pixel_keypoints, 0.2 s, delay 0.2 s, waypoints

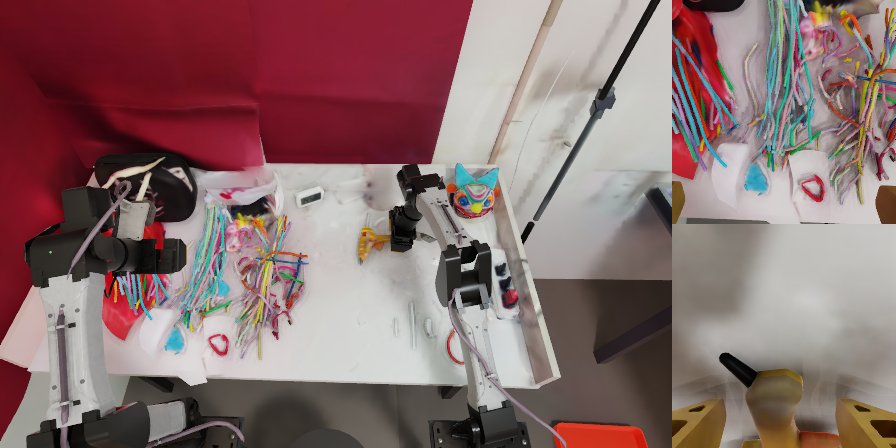R 164 38 1135, -24 52 82, -3 84 -54, 54. L -357 61 782, 4 9 100, 100 -2 -4, 94. Camera 981, -2 -56 -83

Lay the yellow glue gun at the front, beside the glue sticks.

R572488503555509500556536505 L282546500346546500289547500
